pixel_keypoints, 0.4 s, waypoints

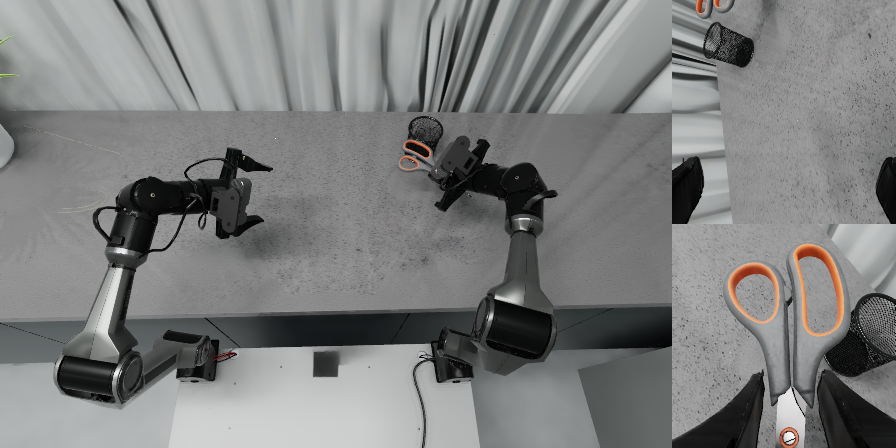R 227 -119 870, -47 -25 85, 56 -82 6, 29. L -147 -58 768, 71 -7 70, -21 93 30, 98. Camera 887, 0 -46 -89

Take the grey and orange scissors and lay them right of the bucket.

R663425523618415520624406519 L366456507418497508426408508
